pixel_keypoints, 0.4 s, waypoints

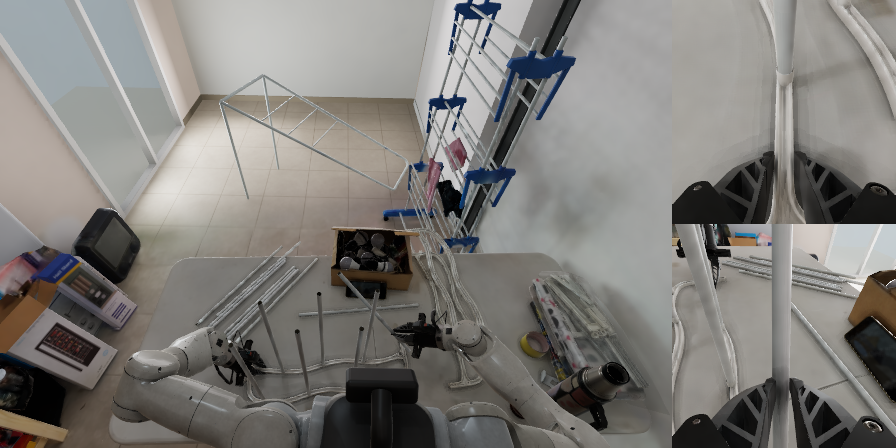R 203 376 1078, -80 14 59, 31 -74 59, 11. L -264 520 1126, 53 60 61, -6 74 -67, 14. Camera 1196, 1 -68 -74

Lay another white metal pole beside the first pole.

R574638547551647570551639561 L403700500425721504428712496
